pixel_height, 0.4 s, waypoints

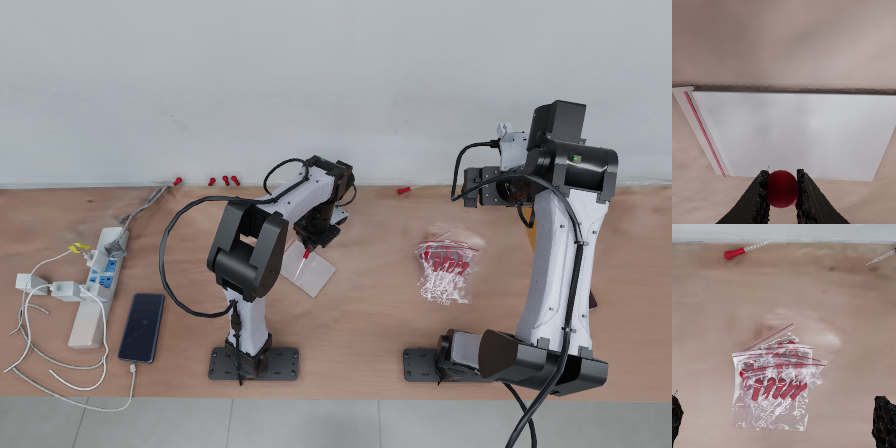R 290 557 376, -1 89 46, 100 2 0, 94. L -68 791 373, -21 96 -16, 77 7 -64, 16. Camera 859, 0 88 48, 100 1 0

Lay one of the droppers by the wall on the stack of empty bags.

R489192302 L306253074491501505484
